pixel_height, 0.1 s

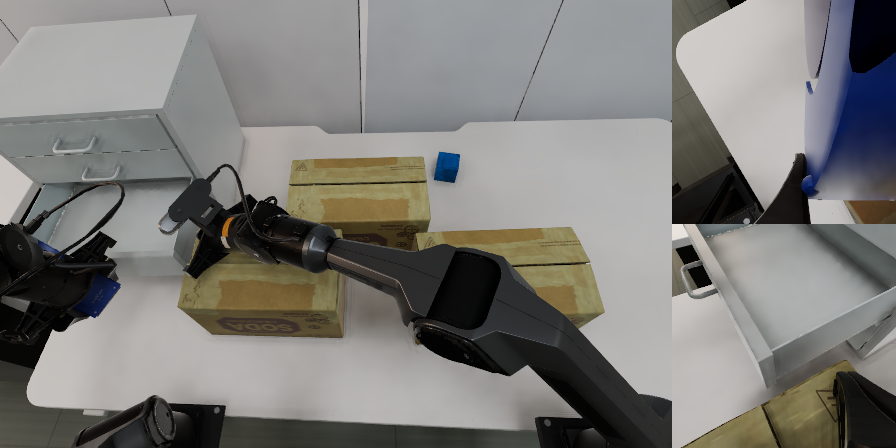R -267 538 328, -67 63 38, 49 0 87, 0. L -402 499 209, -18 96 22, 48 -11 87, 58. Camera 705, -6 84 53, 100 8 0

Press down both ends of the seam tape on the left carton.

R200234181500499499500 L094294205500500500459
